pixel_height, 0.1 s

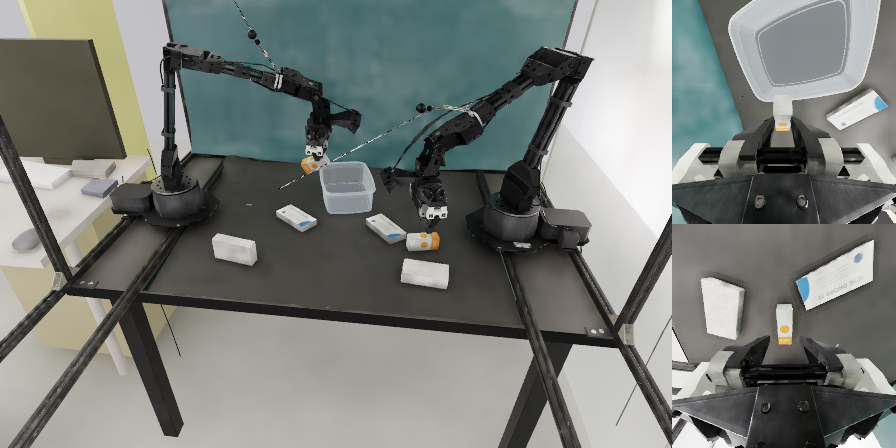R 223 587 889, 0 100 0, -12 0 99, 47. L -50 527 1163, 0 97 26, -15 25 -96, 23. Camera 665, 0 55 83, 100 0 0

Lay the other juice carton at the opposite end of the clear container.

R425223078500500500499 L330148151504489497477
